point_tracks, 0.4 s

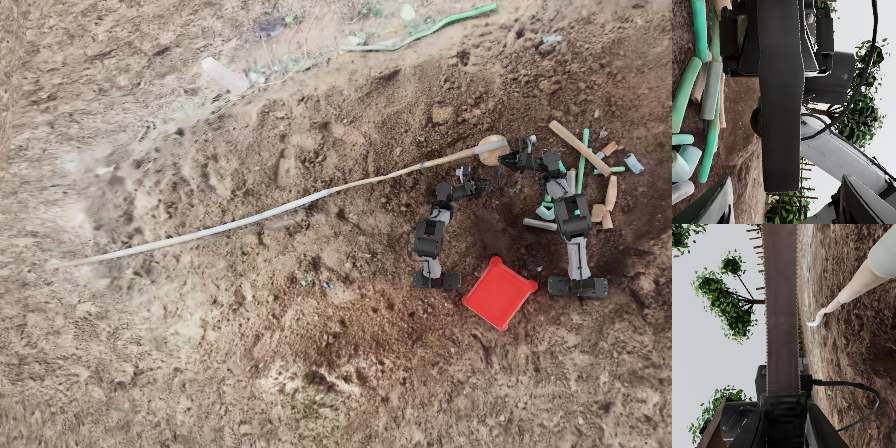R 650 -254 1678, -91 -18 37, 32 25 91, 20. L 597 -155 1670, 92 -26 -29, -35 -24 -91, 53. Camera 1916, -36 -13 -92
0: (534.8, 163.3, 1.634)
1: (501.8, 157.4, 1.660)
2: (501.5, 161.3, 1.697)
10: (458.0, 193.0, 1.704)
11: (488.7, 181.3, 1.637)
12: (489.1, 187.3, 1.702)

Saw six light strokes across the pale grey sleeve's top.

0: (534.8, 163.1, 1.630)
1: (501.8, 158.1, 1.665)
2: (501.6, 160.0, 1.684)
10: (464.0, 192.1, 1.694)
11: (495.5, 181.0, 1.630)
12: (495.0, 187.4, 1.696)
